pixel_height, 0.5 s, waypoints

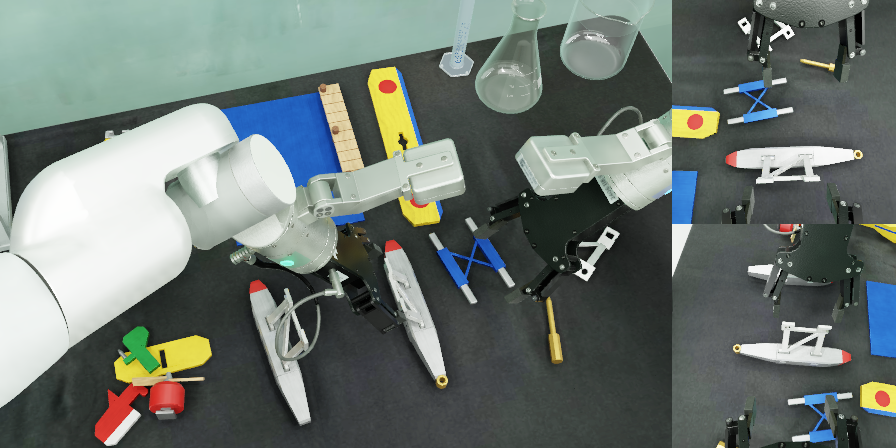R 165 714 399, -65 74 -17, -35 -10 93, 66. L 44 733 384, 49 86 15, 28 0 -96, 70. Camera 821, 0 85 53, 100 0 0

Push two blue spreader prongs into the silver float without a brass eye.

R500260098519478491501 L314294108504497489494
